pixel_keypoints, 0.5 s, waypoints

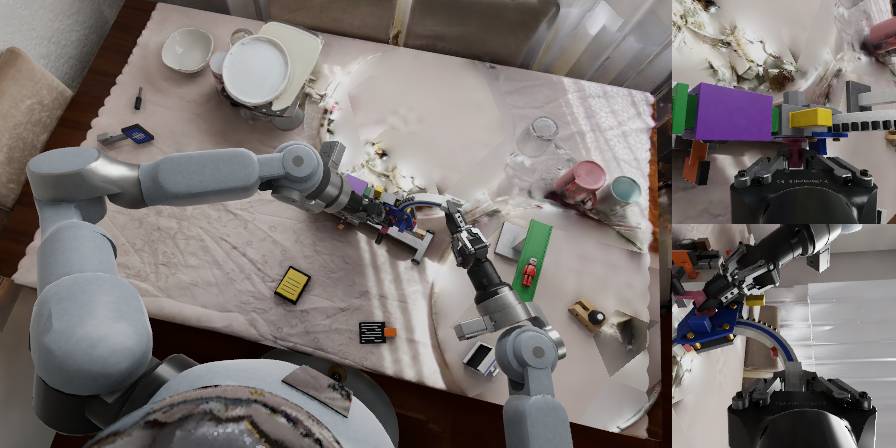R 217 -31 843, -35 -86 37, 2 -40 -92, 20. L 115 -1 969, 63 31 71, 73 8 -68, 16. Camera 1011, 0 -35 -94

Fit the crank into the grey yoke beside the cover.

R640559500609480494613471506 L521468501557496506547495501
